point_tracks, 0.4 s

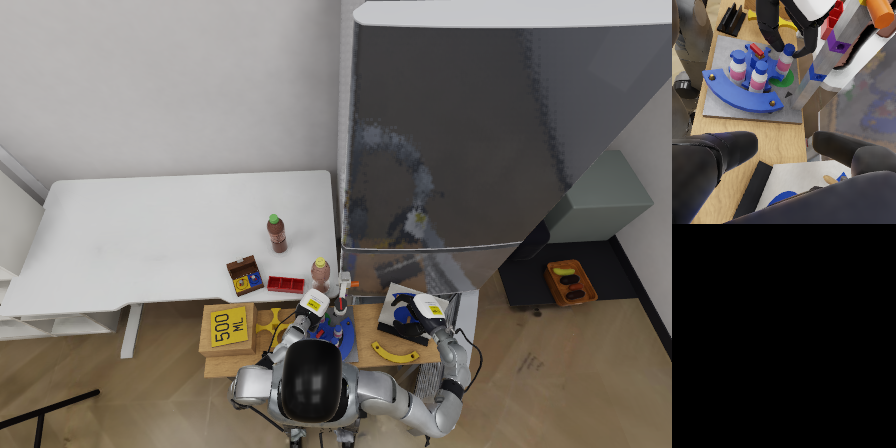R 192 288 1182, -75 21 63, -3 -96 27, 43, tips -19 94 191, -20 150 198, -18 100 111, -38 101 108, -57 105 101. L -54 322 1306, 18 45 88, 41 -84 34, 21, tips 10 102 189, 12 139 193, 12 102 112, 31 108 109, 50 113 101. Camera 1278, 2 -53 -85
0: (429.4, 311.4, 1.106)
1: (396.4, 323.7, 1.173)
2: (394.8, 303.5, 1.191)
3: (-0.019, 0.094, 0.191)
4: (-0.020, 0.150, 0.198)
5: (-0.018, 0.100, 0.111)
6: (-0.038, 0.101, 0.108)
7: (-0.057, 0.105, 0.101)
10: (312.8, 306.3, 1.201)
11: (323.1, 309.4, 1.313)
12: (318.3, 320.0, 1.299)
13: (0.010, 0.102, 0.189)
14: (0.012, 0.139, 0.193)
15: (0.012, 0.102, 0.112)
16: (0.031, 0.108, 0.109)
17: (0.050, 0.113, 0.101)

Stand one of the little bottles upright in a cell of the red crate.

0: (429.4, 311.4, 1.106)
1: (396.4, 324.8, 1.172)
2: (394.7, 302.4, 1.192)
10: (312.7, 304.6, 1.187)
11: (321.9, 310.6, 1.295)
12: (319.4, 315.9, 1.288)
